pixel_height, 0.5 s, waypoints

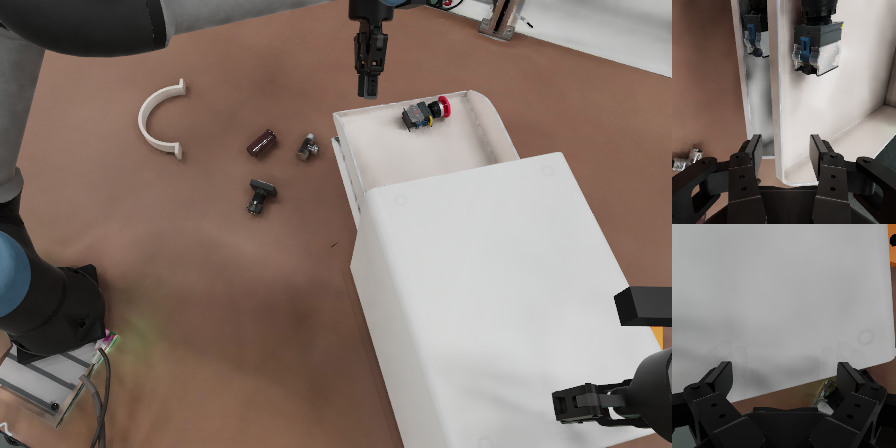R 275 510 33, 1 100 -3, 100 -1 -2, 85. L 54 638 566, -3 71 -70, 18 -69 -70, 40. Camera 832, 0 90 43, 100 0 0

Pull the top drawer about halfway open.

R611413322 L371089215492498497501
